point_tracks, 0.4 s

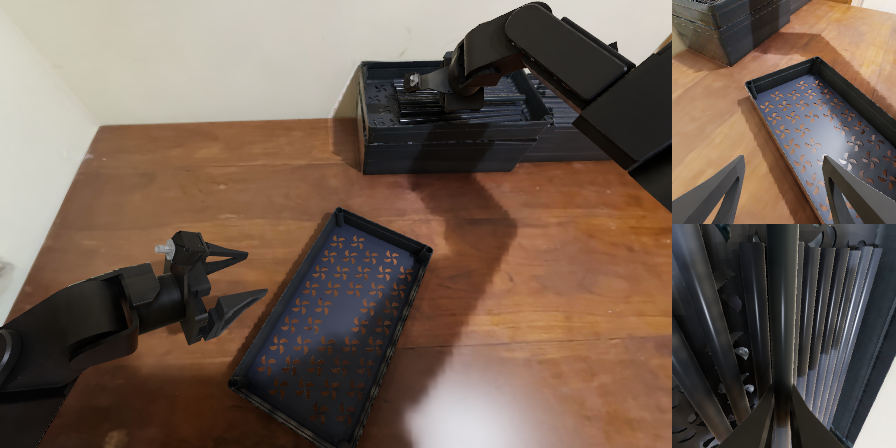R 228 -252 610, 4 -1 100, -3 -100 -1, 10. L -119 70 407, 73 -16 67, 54 73 -42, 60. Base. Camera 537, 0 -50 -87
0: (471.8, 71.0, 0.490)
1: (447.7, 107.9, 0.610)
2: (447.2, 93.1, 0.610)
10: (147.6, 304.9, 0.327)
11: (261.5, 299.9, 0.390)
12: (237.2, 252.7, 0.424)
base: (0.000, 0.000, 0.000)

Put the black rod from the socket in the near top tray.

0: (468.5, 72.5, 0.493)
1: (445.0, 106.8, 0.613)
2: (444.7, 97.1, 0.613)
10: (147.9, 304.9, 0.327)
11: (261.8, 300.0, 0.390)
12: (237.3, 252.5, 0.424)
